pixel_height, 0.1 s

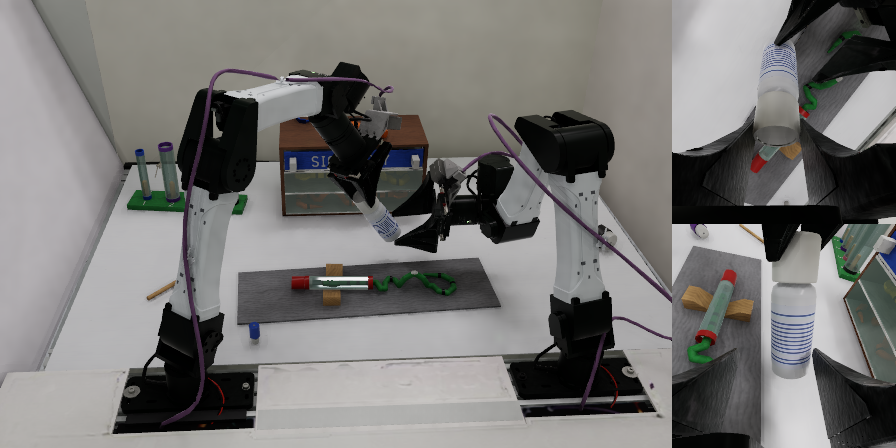R 123 728 1100, -100 4 -2, -3 -25 97, 69. L 54 664 1104, 50 84 21, 64 -20 -74, 39. Camera 822, 0 55 84, 100 0 0

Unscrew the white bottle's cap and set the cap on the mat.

R386221096500505501501 L364196158500500500461
